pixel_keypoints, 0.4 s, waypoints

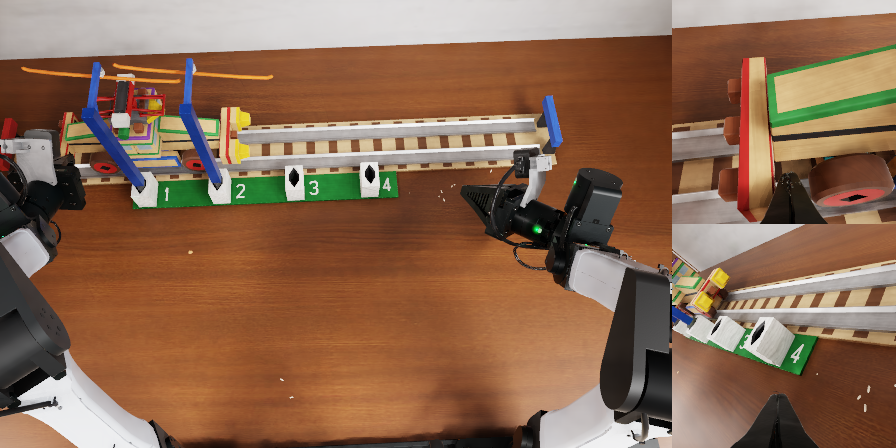R 208 -50 875, -75 -41 51, 62 -21 75, 0. L -446 -104 932, 5 -64 77, 100 4 -3, 0. Camera 899, 0 -37 -93

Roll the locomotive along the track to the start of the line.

R703500500629455500634451500 L173474504211408505200409504
